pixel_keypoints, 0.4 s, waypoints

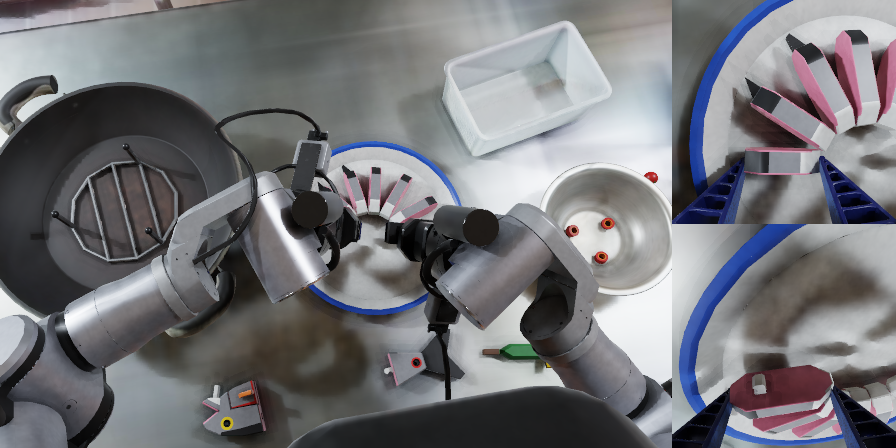R 127 14 834, -13 -2 99, -99 -8 -13, 73. L -14 -3 838, 19 -9 98, 98 12 -18, 57. Camera 838, 0 -31 -95

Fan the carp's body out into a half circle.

R603532504596529500564518508 L478523504506506509483506499
